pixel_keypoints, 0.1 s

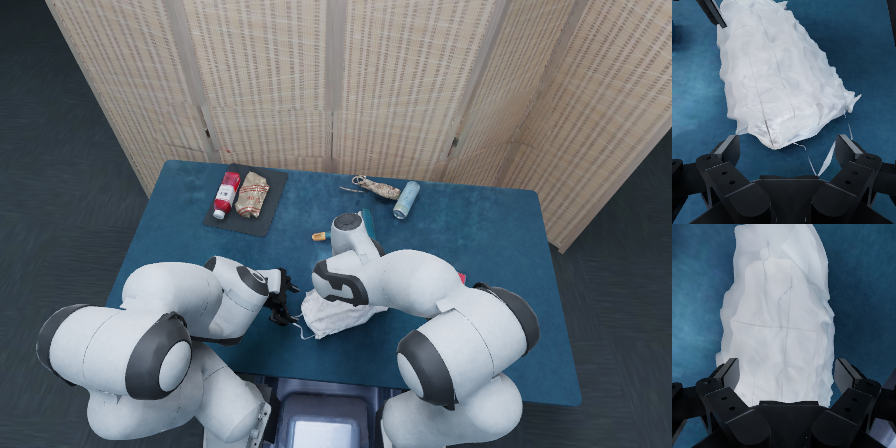R 42 205 1201, 4 65 76, 40 69 -61, 85. L -121 245 1193, 59 41 70, 2 85 -52, 85. Camera 1253, 2 -52 -85

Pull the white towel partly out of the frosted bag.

R510570511504583510519623510 L433605510461648509462598508
